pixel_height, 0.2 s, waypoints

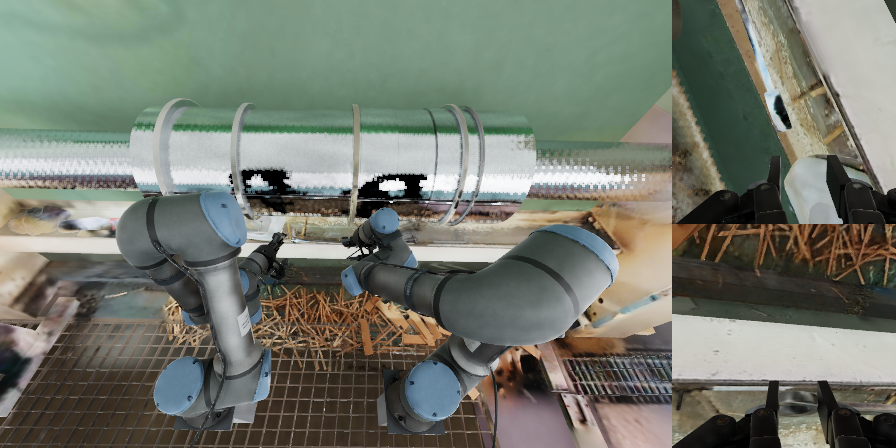R 79 841 593, -23 91 35, -96 -17 -20, 28. L -196 827 609, 28 43 86, -41 86 -30, 33. Camera 942, 1 77 64, 100 -2 0

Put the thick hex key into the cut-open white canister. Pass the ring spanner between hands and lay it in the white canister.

R353245101500500500473 L294243118497500473503
